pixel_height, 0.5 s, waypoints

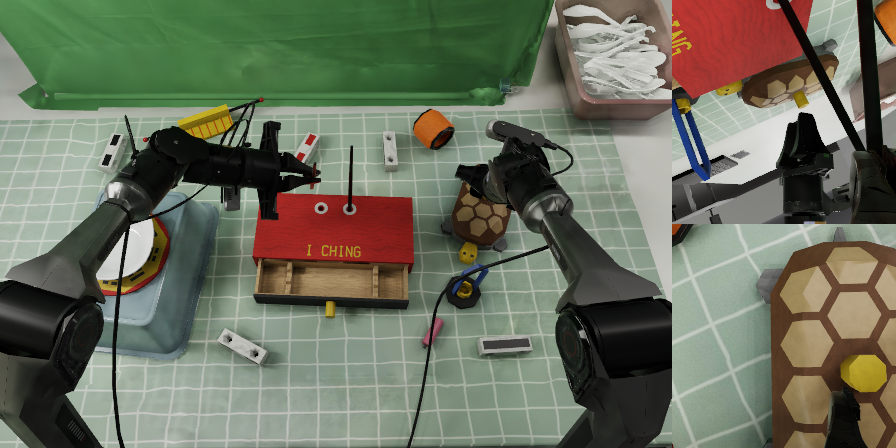R 261 746 439, 15 91 39, 92 1 -39, 38. L -52 663 418, 77 59 23, 2 -39 92, 5. Camera 848, -1 89 45, 100 2 0

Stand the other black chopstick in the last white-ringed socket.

R495191103500500500501 L313169190470483487495
